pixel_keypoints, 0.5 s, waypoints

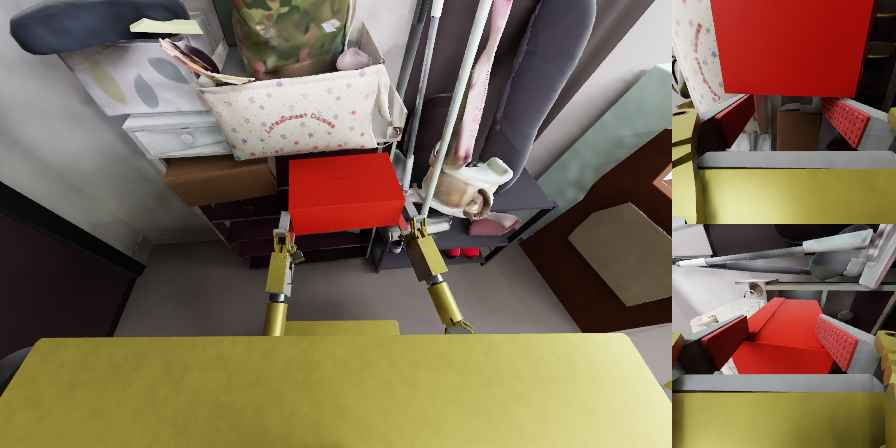R 190 -42 656, -27 -88 39, -3 41 91, 72. L -131 -10 637, 4 -92 40, 0 40 92, 73. Base. Camera 596, 0 -56 -83

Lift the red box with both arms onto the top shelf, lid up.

R580524520568458526560480512 L448546519456494511450474526 B500500500
